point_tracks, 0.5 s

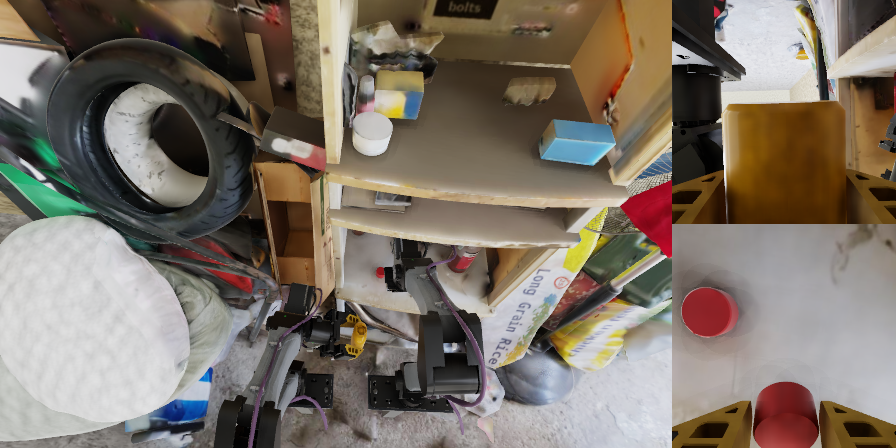R 184 165 1001, 5 25 97, 100 -5 -3, 30. L 55 282 862, 91 25 32, 5 -85 52, 50. Camera 1482, -1 -54 -84
0: (406.1, 277.0, 0.885)
1: (391.2, 281.7, 1.001)
2: (408.5, 281.0, 1.000)
10: (313.1, 330.5, 0.824)
11: (358.6, 323.7, 0.880)
12: (358.1, 352.5, 0.844)

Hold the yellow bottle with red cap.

0: (403.8, 279.6, 0.910)
1: (388.4, 281.5, 1.027)
2: (404.3, 281.0, 1.027)
10: (313.2, 330.7, 0.824)
11: (359.0, 332.6, 0.867)
12: (358.7, 344.5, 0.852)
